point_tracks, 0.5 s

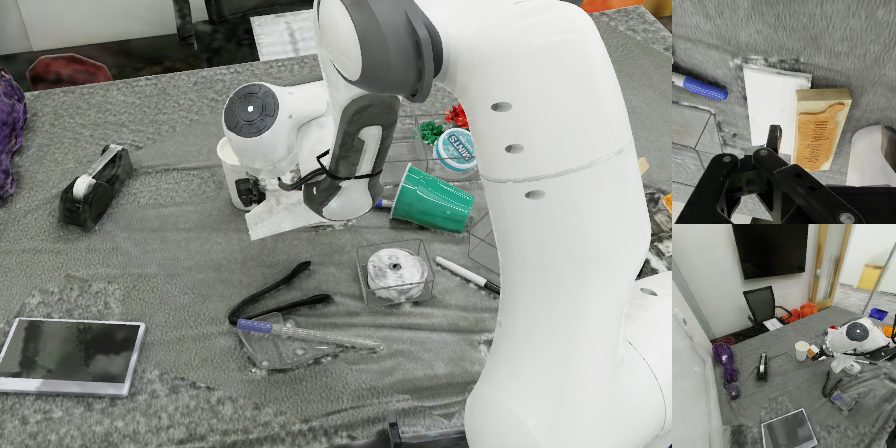R -72 -43 1246, 9 27 96, -97 25 2, 72. Camera 924, 0 -71 -71
0: (278.9, 172.3, 1.131)
1: (318.7, 190.3, 1.245)
2: (263.3, 204.8, 1.246)

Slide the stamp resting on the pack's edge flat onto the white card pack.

0: (281.5, 180.4, 1.173)
1: (319.1, 196.7, 1.288)
2: (265.9, 210.8, 1.289)
